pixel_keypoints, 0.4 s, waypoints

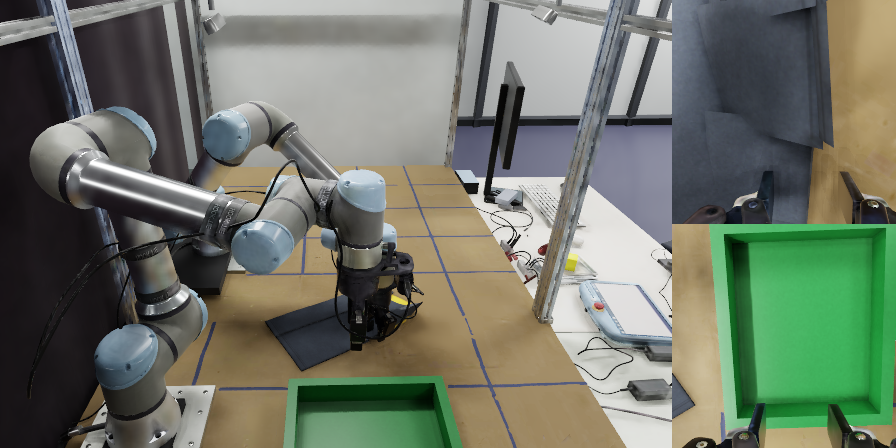R 39 211 894, 0 88 48, -1 48 -88, 46. L 108 296 1294, 0 88 48, 54 40 -74, 46. Camera 903, 0 -88 -48

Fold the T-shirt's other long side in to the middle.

R522590500520651497521684503 L541611502542668513536660490
